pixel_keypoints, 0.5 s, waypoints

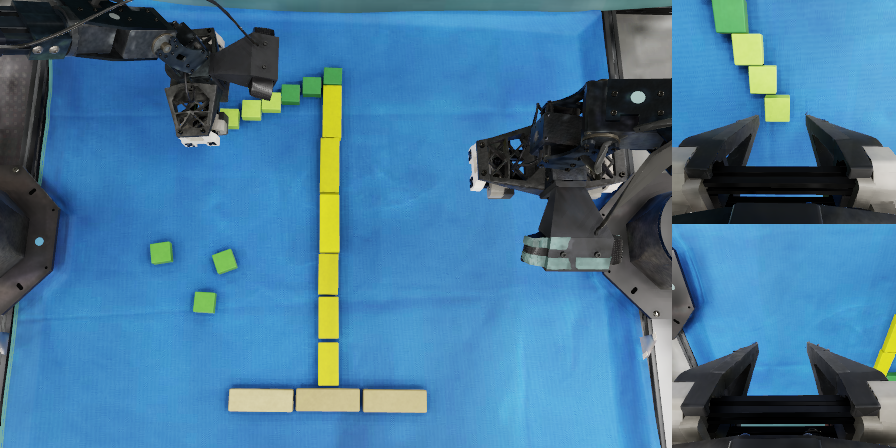R 215 -44 670, -1 23 97, -100 -1 -1, 47. L -162 -158 818, 18 24 95, -1 97 -24, 47. Camera 801, 2 -23 -97

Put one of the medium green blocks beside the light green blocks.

R723390500714445500653444500 L337497374363572394369490396
